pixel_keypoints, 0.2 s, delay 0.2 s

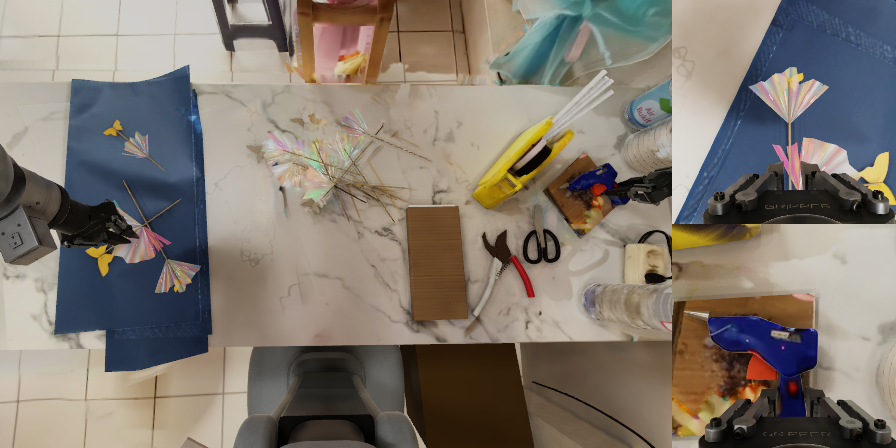R 632 -81 731, -12 -4 99, 80 -59 7, 24. L -381 28 602, 5 28 96, -85 52 -11, 16. Camera 720, 3 -15 -99

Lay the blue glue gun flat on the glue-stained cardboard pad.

R838440499766459498788432500 L246494500287531499307514500
